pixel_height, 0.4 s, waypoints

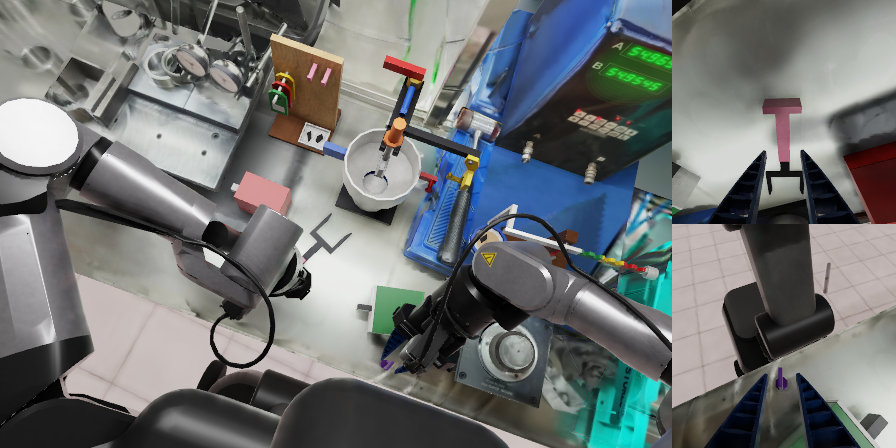R 148 806 -30, -49 71 -51, -72 0 69, 28. L -36 832 137, 10 99 10, -71 0 70, 34. Camera 882, 6 96 26, 100 -6 0

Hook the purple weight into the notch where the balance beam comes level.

R391364070500500500472 L290267050500500500501
